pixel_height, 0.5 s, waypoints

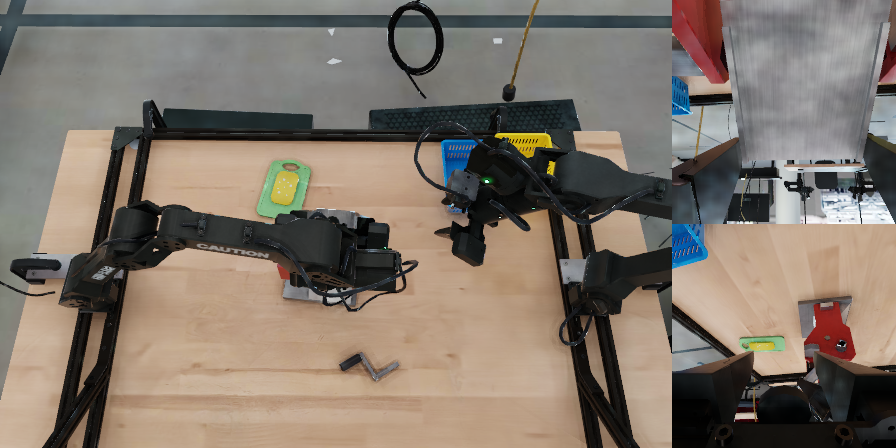R 176 836 386, -55 82 16, -27 0 -96, 55. L -7 855 397, 9 65 76, -99 1 11, 66. Camera 1028, -1 91 41, 100 1 0

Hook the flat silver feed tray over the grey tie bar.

R445217191500500500501 L335218166500500500459
